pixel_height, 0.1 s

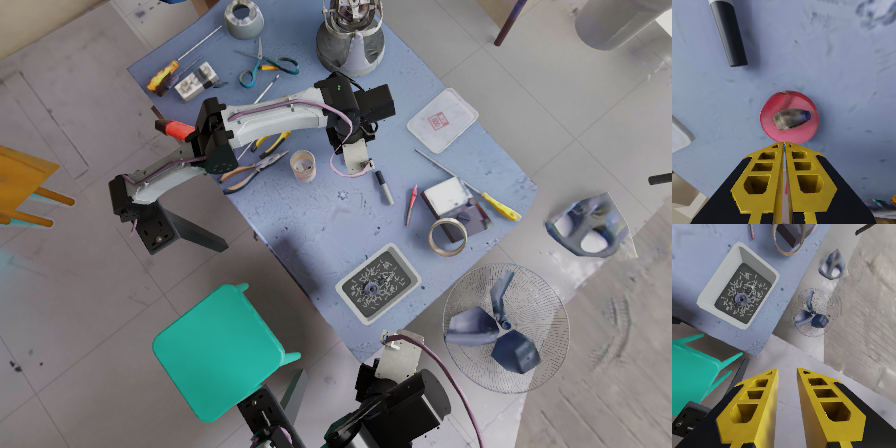R 106 676 -124, 33 91 25, 92 -25 -30, 18. L 46 868 373, 16 99 5, -95 17 -26, 1. Camera 903, 0 98 20, 100 0 0

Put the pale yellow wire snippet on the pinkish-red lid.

R398371227500500500499 L355149025499501501499
